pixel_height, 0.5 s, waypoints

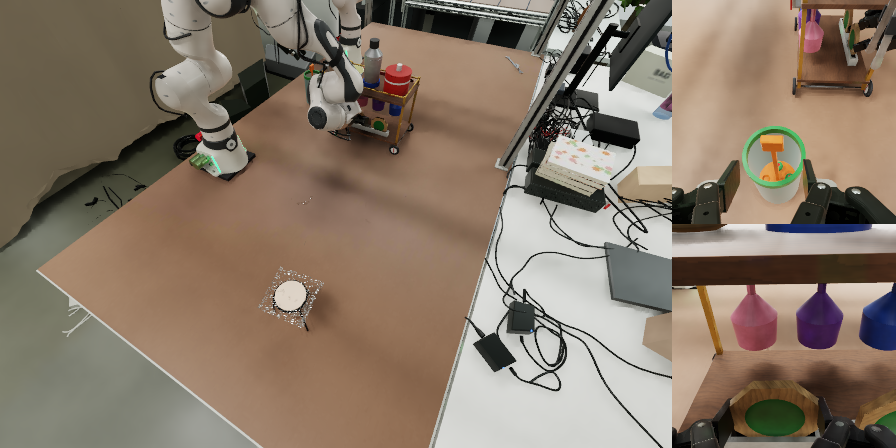R 82 685 1078, 42 48 77, 88 -1 -48, 70. L -168 569 1395, 64 71 -31, -43 0 -90, 56. Camera 780, -1 80 60, 100 1 0

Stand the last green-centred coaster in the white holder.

R356118089507499497459 L301055211500500500501
